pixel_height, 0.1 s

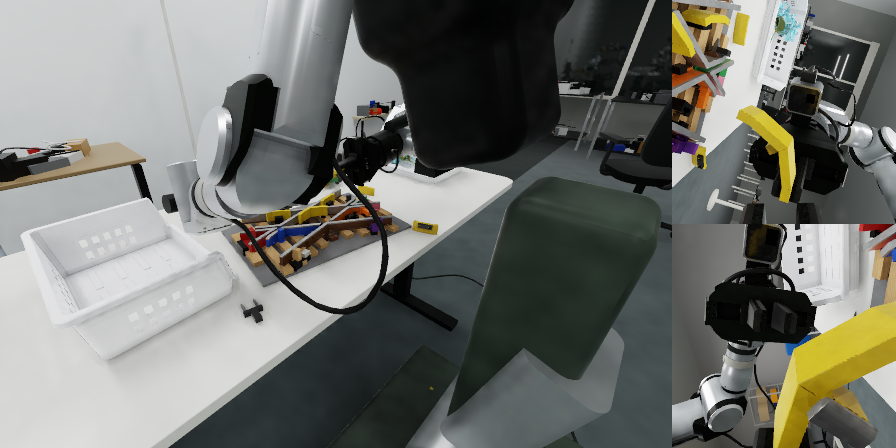R 12 245 724, -71 13 -70, 15 99 3, 9. L -88 252 682, 63 14 76, -12 -96 27, 18. Camera 447, 0 48 88, 100 0 0

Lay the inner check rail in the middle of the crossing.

R340169203498498503491 L299178196503501497499
